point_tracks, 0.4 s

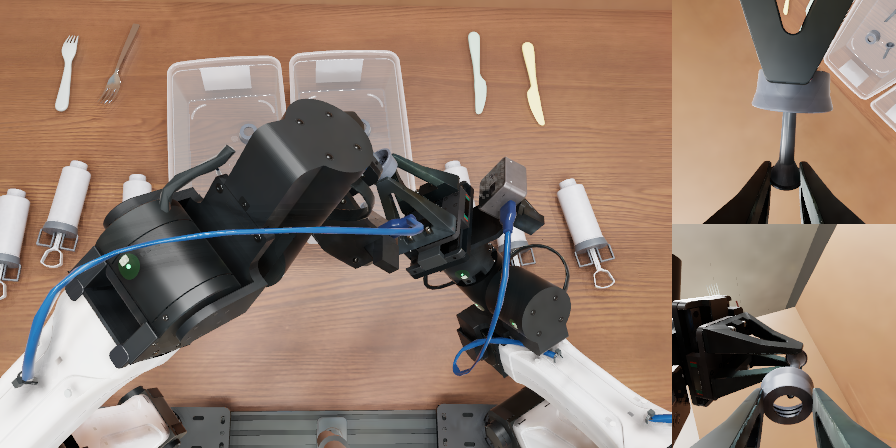R 53 -45 539, -65 -61 -46, 20 -72 67, 31. L 9 -86 512, 35 -55 76, -69 39 60, 18. Camera 892, 4 -32 -95
0: (461.1, 251.1, 0.593)
1: (388.2, 195.2, 0.522)
2: (395.6, 159.5, 0.556)
10: (290.7, 197.3, 0.421)
11: (331.0, 139.5, 0.524)
12: (360.6, 118.9, 0.501)

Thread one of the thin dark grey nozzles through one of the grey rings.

0: (461.2, 250.9, 0.593)
1: (388.7, 192.6, 0.524)
2: (395.1, 161.9, 0.553)
10: (293.9, 201.4, 0.422)
11: (335.2, 141.4, 0.522)
12: (359.7, 124.4, 0.504)
